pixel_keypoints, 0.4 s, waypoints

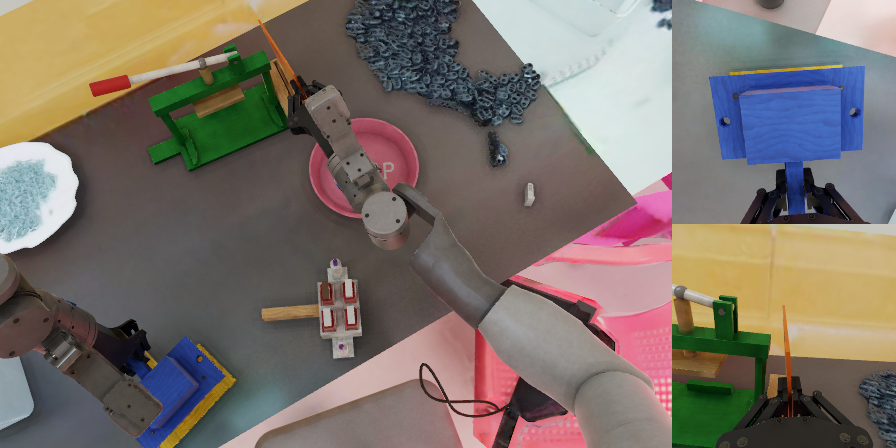R -57 -207 851, -49 -80 34, 85 -52 -2, 3. L -265 184 763, 18 43 89, -67 71 -21, 15. Camera 855, -6 -32 -95

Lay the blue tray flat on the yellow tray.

R490372500450286507461278509 L251674500296716502307698498
